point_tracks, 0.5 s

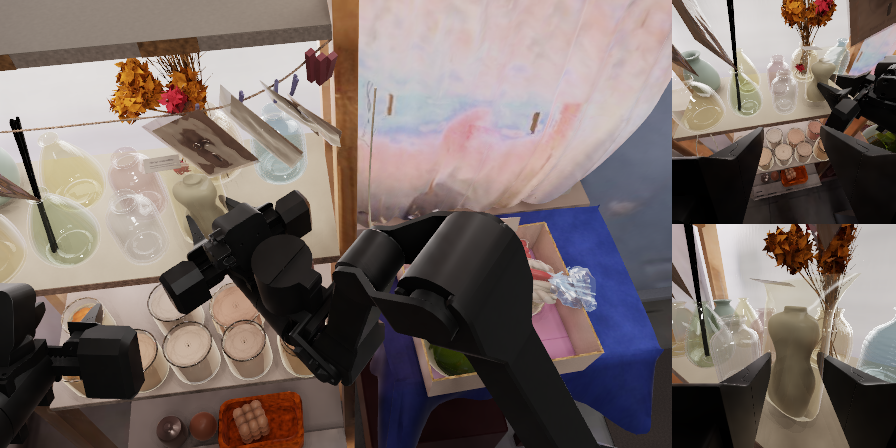R -154 -12 707, -63 -61 48, 77 -53 35, 38. L -255 85 554, 4 -42 91, 100 2 -4, 52. Camera 649, -2 -57 -82
0: (265.2, 279.1, 0.649)
1: (187.2, 227.0, 0.697)
2: (228.3, 201.7, 0.717)
10: (-6.6, 402.1, 0.445)
11: (103.8, 315.2, 0.553)
12: (28.9, 313.3, 0.556)

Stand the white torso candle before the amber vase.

0: (264.7, 282.1, 0.664)
1: (195.8, 223.6, 0.712)
2: (217.8, 209.5, 0.723)
10: (-6.5, 402.2, 0.445)
11: (103.7, 315.2, 0.553)
12: (28.9, 313.3, 0.556)
